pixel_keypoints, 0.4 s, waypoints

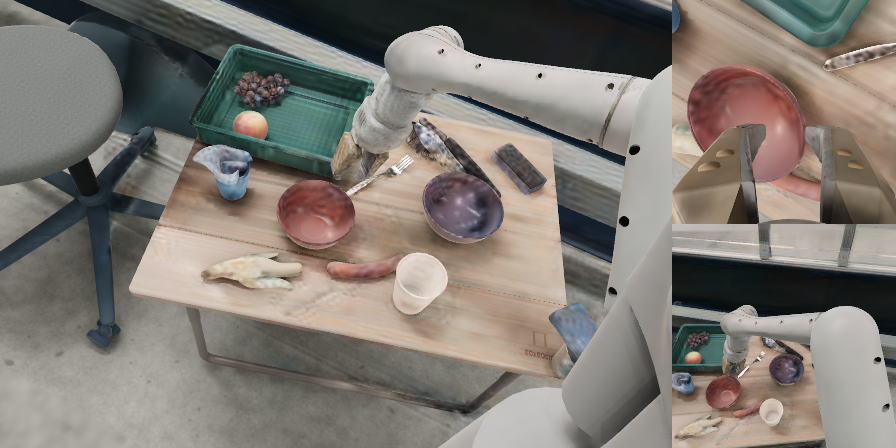R 23 -91 972, -39 58 71, 88 0 48, 48. Camera 859, 12 -56 -82

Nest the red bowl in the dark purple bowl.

R556384499510450497539452496
